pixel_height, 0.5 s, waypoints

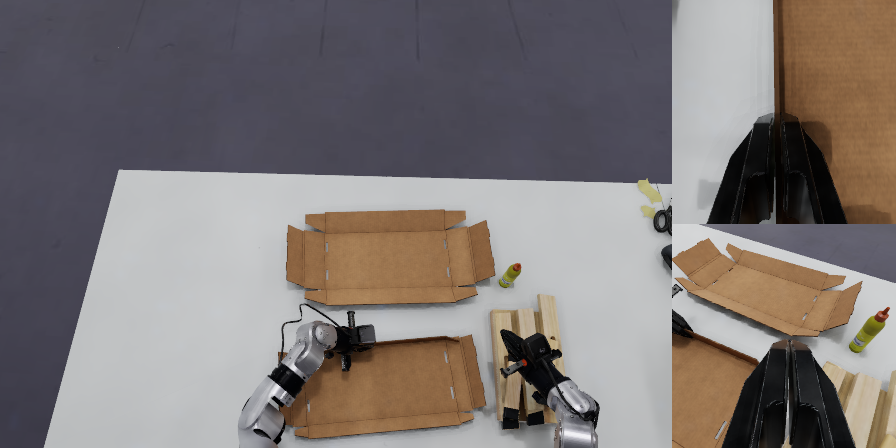R 300 945 239, -40 43 81, 90 1 43, 0. L 54 1120 263, 65 75 7, 8 2 -100, 2. Camera 1137, -2 89 45, 100 2 0

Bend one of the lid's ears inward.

R506335192500500500500 L368348019497501501498
